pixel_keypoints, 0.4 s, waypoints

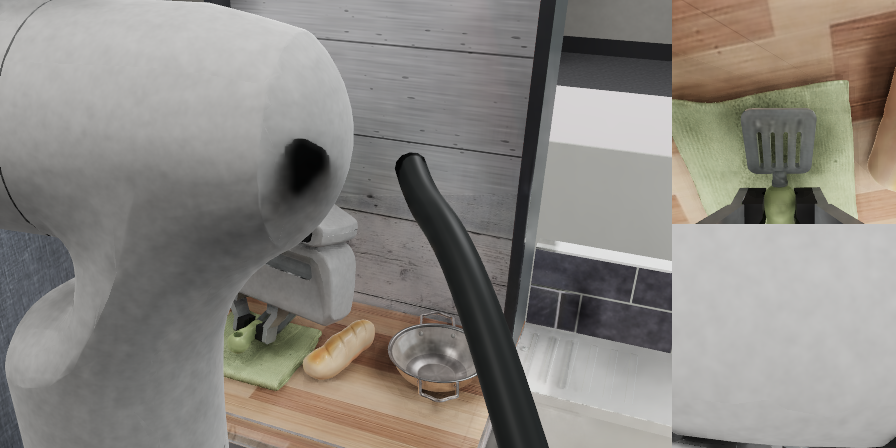R -83 106 759, -14 96 24, 82 25 -51, 16. Camera 463, 0 -90 -44

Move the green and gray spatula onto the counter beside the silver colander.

R462481445433649444458665446
